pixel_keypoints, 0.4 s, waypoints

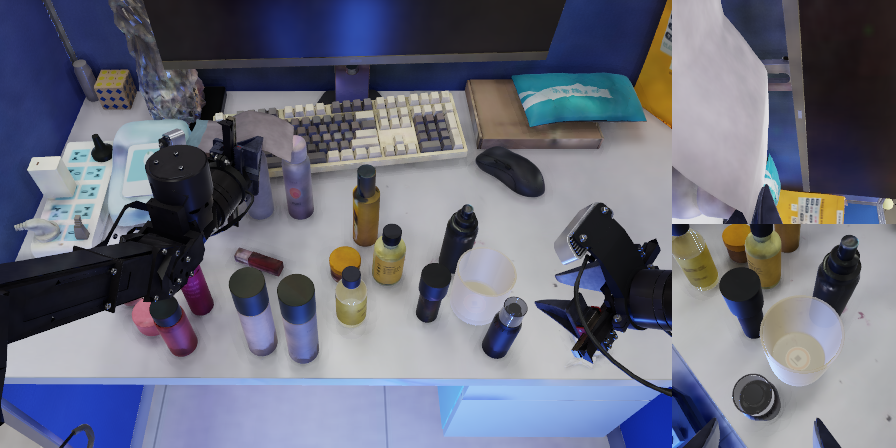R 250 78 621, -54 4 84, 67 -59 45, 47. L -106 -110 748, 34 -65 68, 10 -69 -71, 4. Camera 710, -1 -60 -80

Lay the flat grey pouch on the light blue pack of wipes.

R828615500704629502731576499 L377457493420365493420381489
